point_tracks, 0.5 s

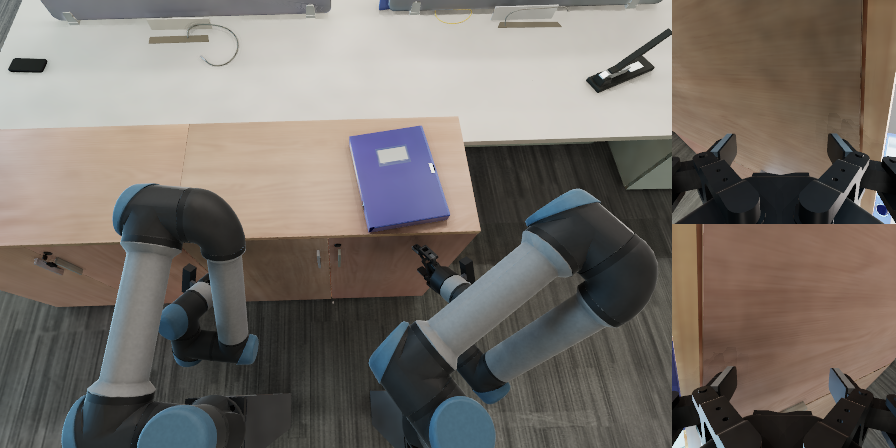R 249 105 1161, -41 -42 81, 29 79 55, 85. L -293 117 1159, 38 -44 82, 25 -80 -55, 85. Camera 1442, -1 -40 -92
0: (443.1, 279.7, 1.064)
1: (415.0, 245.5, 1.133)
2: (421.0, 270.9, 1.190)
10: (214.0, 285.4, 1.061)
11: (241.2, 249.5, 1.130)
12: (237.2, 275.3, 1.187)

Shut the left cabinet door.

0: (445.2, 281.7, 1.045)
1: (416.4, 246.7, 1.114)
2: (422.5, 272.5, 1.171)
10: (211.9, 287.6, 1.042)
11: (239.7, 251.0, 1.112)
12: (235.7, 277.1, 1.169)
